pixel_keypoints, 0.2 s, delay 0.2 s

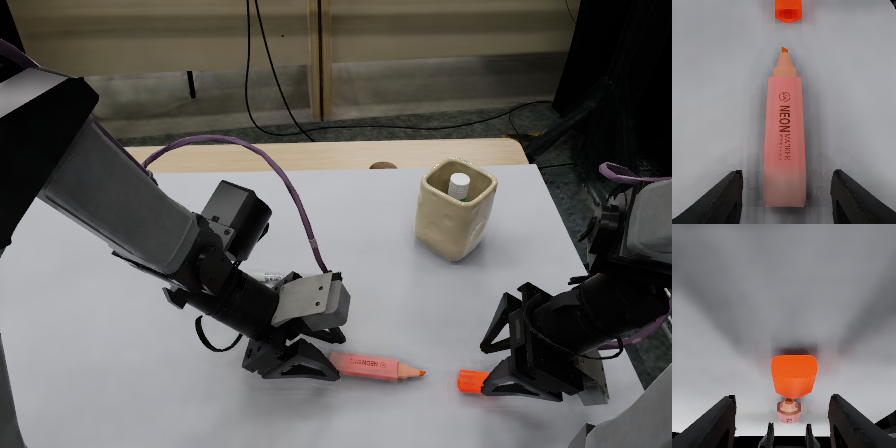R 171 156 614, -52 54 67, -16 70 -69, 47. L -5 148 635, 77 53 35, -14 67 -73, 44. Camera 578, 0 -71 -70

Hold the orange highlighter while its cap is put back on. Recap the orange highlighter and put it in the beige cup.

R732660520647692513647766517 L415626512496738512505663514
